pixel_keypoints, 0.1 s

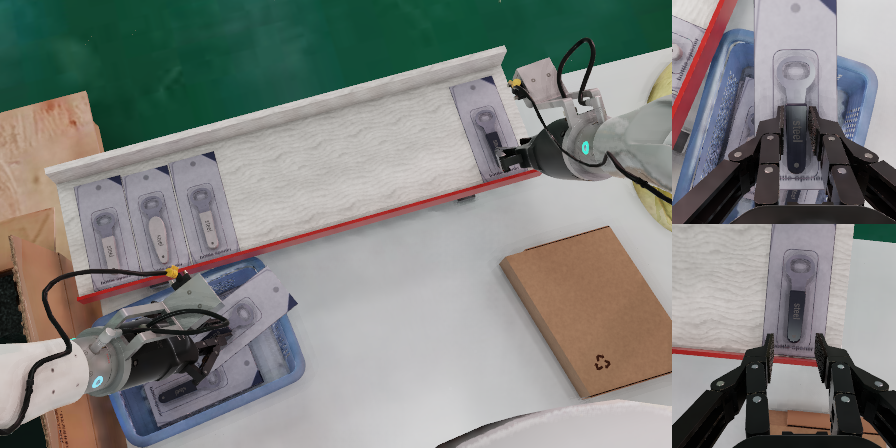R 249 -104 1103, -16 -8 98, 93 -34 12, 34. L -158 145 1054, 39 0 92, 63 73 -26, 20. Camera 1201, 0 -28 -96

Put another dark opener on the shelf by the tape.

R712389500658400500694380500 L353652505407639507397624502
